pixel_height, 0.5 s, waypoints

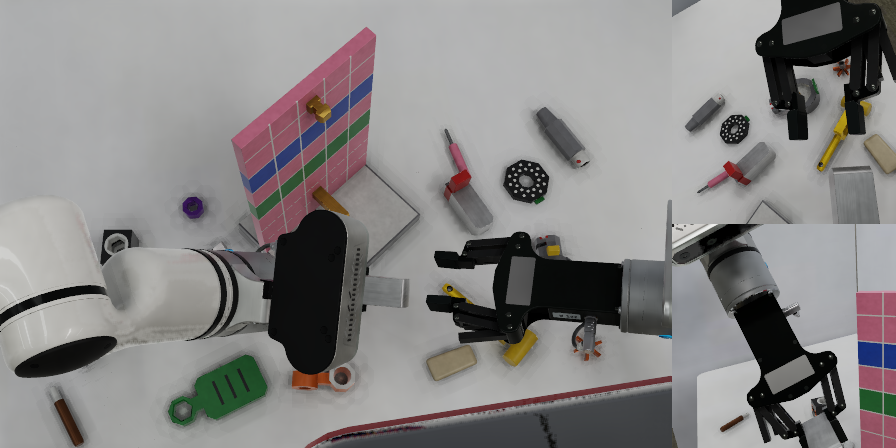R 95 645 195, -93 33 18, 22 10 97, 33. L 14 670 196, 49 83 26, -7 34 -94, 24. Camera 831, 0 93 36, 100 0 0

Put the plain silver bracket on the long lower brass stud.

R454277184542493499501 L352287164476485505476
